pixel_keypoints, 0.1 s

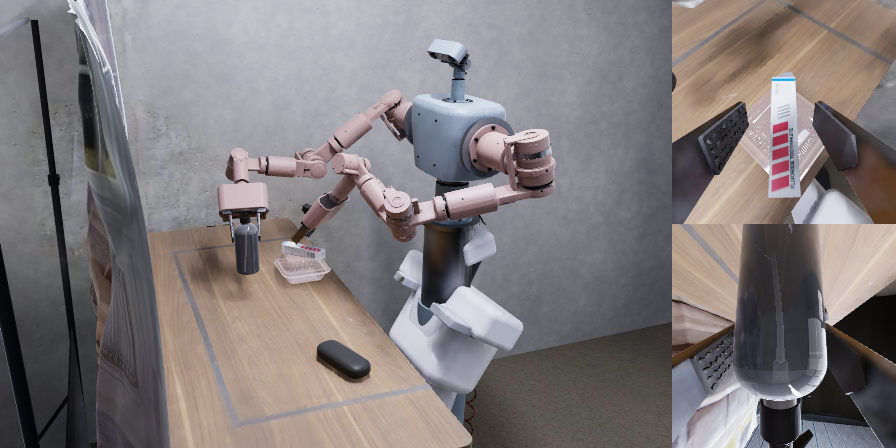R -264 35 1914, 15 79 -60, 98 -7 16, 69. L -107 37 2069, -56 62 55, 48 -29 83, 62. Camera 889, 0 -94 -34

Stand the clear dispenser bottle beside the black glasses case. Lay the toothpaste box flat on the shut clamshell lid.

R408471500397519500424516500 L487480500474510502459522498
